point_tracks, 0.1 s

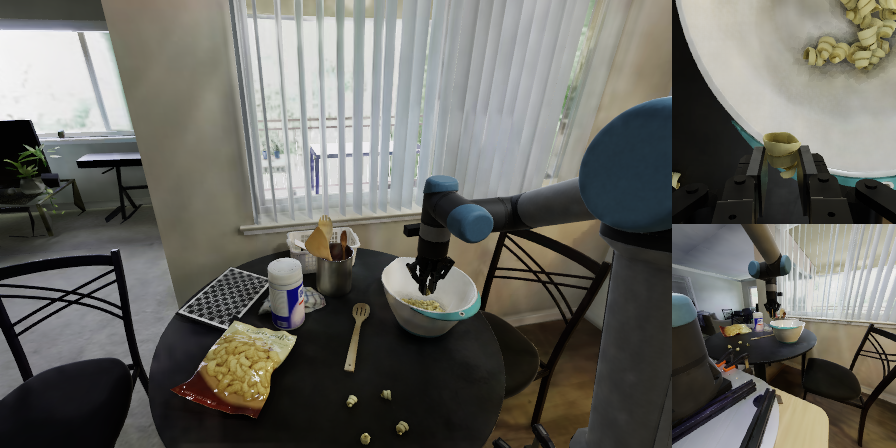R 246 170 876, 0 91 42, 96 -12 24, 18. Camera 744, 0 -91 -41
0: (432.7, 248.0, 0.826)
1: (421.0, 288.2, 0.872)
2: (433.7, 285.9, 0.881)

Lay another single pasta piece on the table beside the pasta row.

0: (440.3, 265.5, 0.758)
1: (426.8, 307.6, 0.805)
2: (441.2, 306.0, 0.810)
